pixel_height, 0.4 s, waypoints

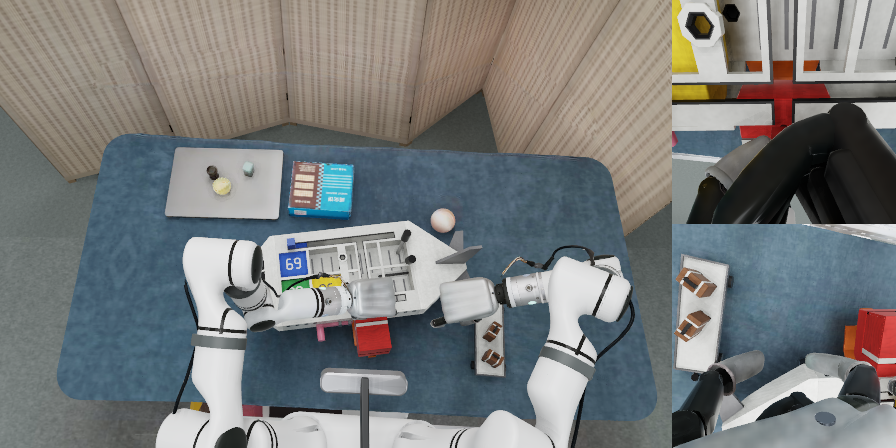R 258 1137 269, -7 98 -18, -99 -9 -12, 34, tips 3 96 124, -7 127 146, -14 80 85, -30 80 74, -46 82 67. L 90 1186 298, 3 98 -18, 99 -1 12, 17, tips 7 98 119, 27 115 142, 22 86 74, 40 82 70, 57 84 61. Camera 1337, 1 92 40, 100 -1 0

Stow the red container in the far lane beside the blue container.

R453323199500500500506t500501499i500500500 L370307152501499500483t500500500i500500500r500500500l500500500
